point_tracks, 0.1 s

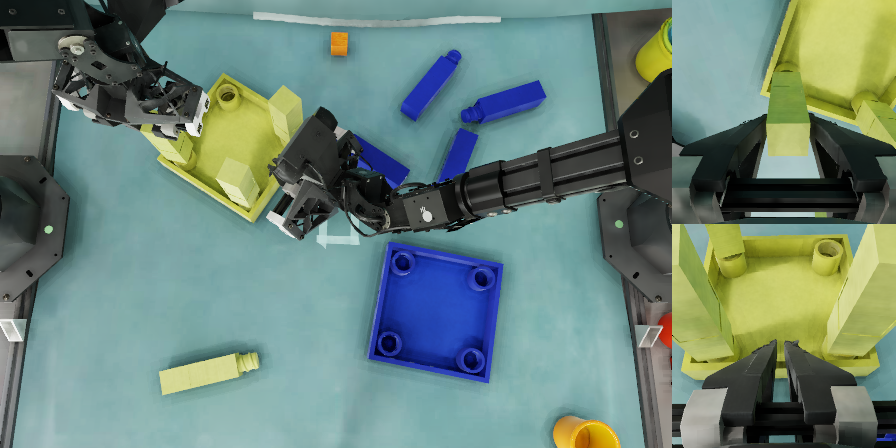R -81 -79 658, -71 -34 62, 55 -81 19, 4. L -220 -118 582, -1 21 98, 98 21 -3, 30. Camera 668, 1 -21 -98
0: (339.4, 192.7, 0.583)
1: (273.5, 174.5, 0.655)
2: (283.4, 160.7, 0.660)
10: (116.1, 78.9, 0.465)
11: (178.5, 133.0, 0.581)
12: (139.4, 124.6, 0.583)

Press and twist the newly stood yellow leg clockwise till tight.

0: (342.7, 194.6, 0.592)
1: (278.5, 177.7, 0.667)
2: (288.2, 164.0, 0.671)
10: (118.9, 85.8, 0.476)
11: (172.3, 139.0, 0.592)
12: (142.9, 130.3, 0.593)
